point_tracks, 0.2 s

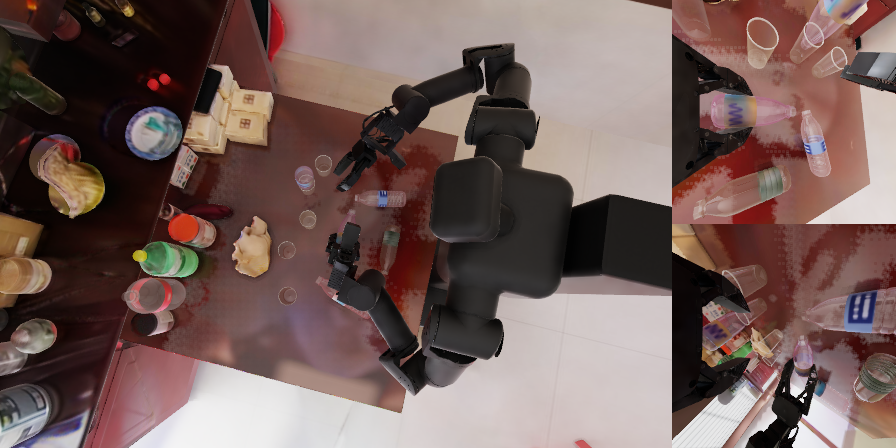R 3 -136 1252, -64 62 46, 9 66 -75, 84. L 29 54 1309, 6 -34 94, 96 28 4, 56. Camera 1349, 0 -17 -99
0: (361.3, 157.2, 1.196)
1: (335.4, 173.8, 1.291)
2: (338.4, 192.0, 1.212)
10: (342.6, 253.9, 1.197)
11: (354.8, 242.7, 1.311)
12: (333.7, 236.5, 1.308)

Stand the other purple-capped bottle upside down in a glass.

0: (364.9, 158.8, 1.188)
1: (342.2, 176.4, 1.290)
2: (341.3, 193.4, 1.208)
10: (341.3, 253.6, 1.177)
11: (345.7, 242.6, 1.294)
12: (336.5, 238.4, 1.290)
